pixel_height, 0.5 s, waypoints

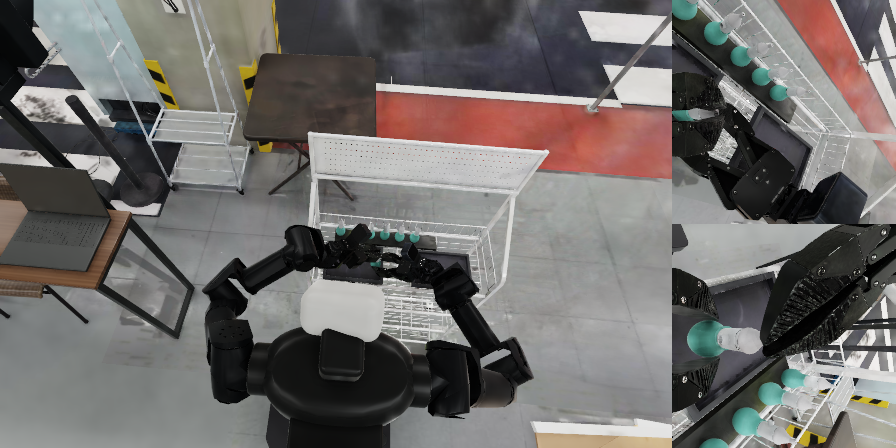R 170 1230 541, -71 58 40, 48 0 88, 37. L 167 1139 540, 69 64 34, 46 -2 -89, 6. Camera 1335, 1 87 50, 100 -2 0

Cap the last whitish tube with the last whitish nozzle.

R376264103499500500463 L378254195503500492494
